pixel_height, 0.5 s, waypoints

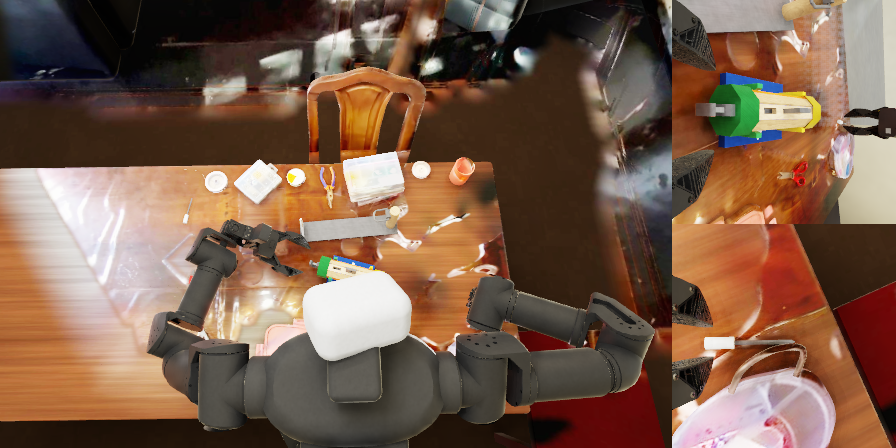R 430 1290 146, 18 98 -7, -38 0 -93, 27. L -97 1235 315, 84 50 -22, -25 0 -97, 74. Camera 1325, 0 94 33, 100 0 0

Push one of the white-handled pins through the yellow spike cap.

R476319017500500500501 L306260090500500500501
